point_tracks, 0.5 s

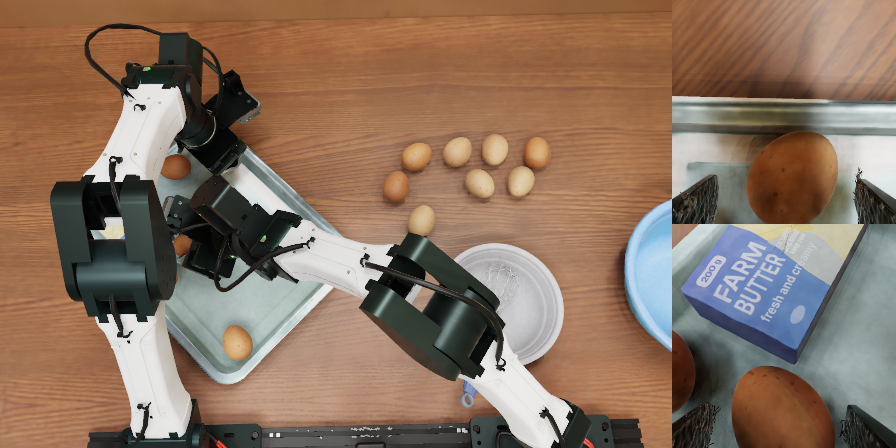R -230 30 911, -71 8 70, 23 -91 34, 58. L -190 -121 947, 14 19 97, 71 66 -23, 66. Camera 898, -1 -34 -94
0: (235.8, 238.2, 0.827)
1: (184.0, 265.9, 0.898)
2: (199.5, 220.7, 0.925)
10: (193.2, 124.9, 0.830)
11: (238.5, 167.3, 0.937)
12: (204.1, 134.4, 0.956)

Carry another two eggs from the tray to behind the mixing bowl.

0: (235.1, 237.3, 0.837)
1: (183.4, 265.9, 0.906)
2: (197.6, 220.4, 0.932)
10: (199.0, 131.6, 0.852)
11: (242.4, 174.5, 0.957)
12: (208.9, 142.7, 0.979)
